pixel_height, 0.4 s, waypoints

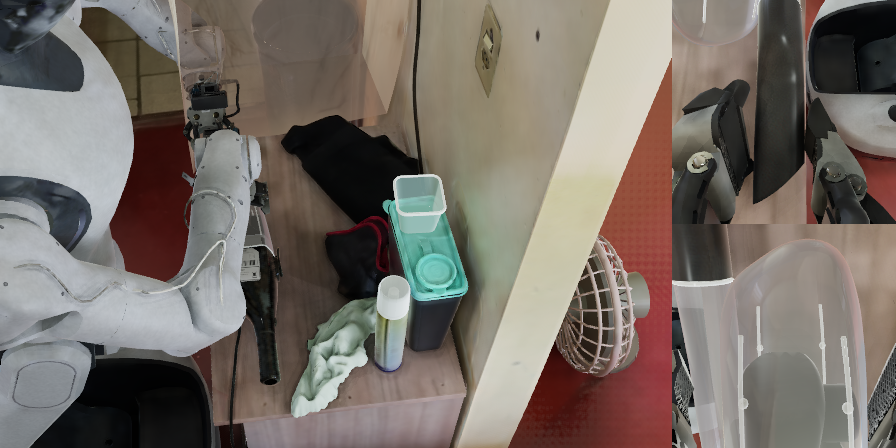R -188 1195 982, -5 92 38, 99 0 14, 109. L -251 1198 1099, 14 47 -87, -99 -1 -16, 30. Camera 1257, 0 79 62, 100 0 0

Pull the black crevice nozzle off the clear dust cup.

R236205060500500500459 L211156060500499500470
